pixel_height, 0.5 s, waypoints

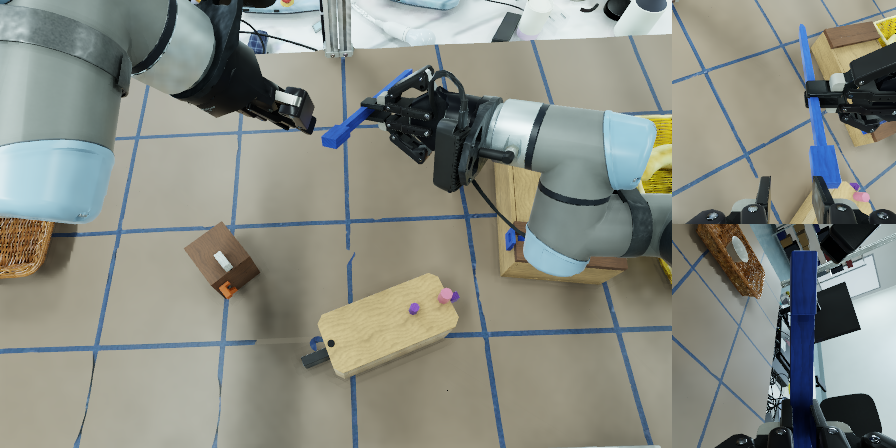R 29 481 392, -84 29 45, -7 -90 43, 14. L -67 419 327, 43 87 25, 84 -29 -46, 32. Camera 817, -4 91 41, 100 4 0

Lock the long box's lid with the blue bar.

R360108324500500500486 L295121398500500500501
